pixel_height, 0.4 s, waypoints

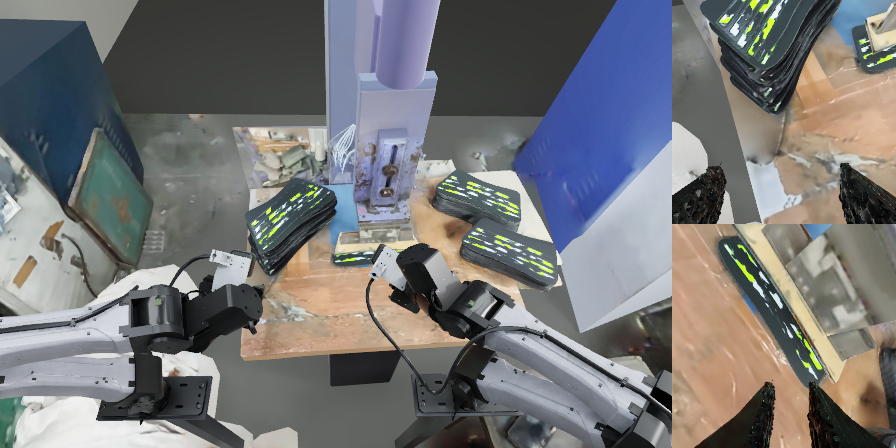R 136 727 393, -21 67 71, 51 -54 67, 21. L -170 704 342, 19 66 73, 97 1 -26, 62. Camera 853, 0 82 57, 100 0 0

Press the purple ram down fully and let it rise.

R404240191505453472490 L246287148500500500499
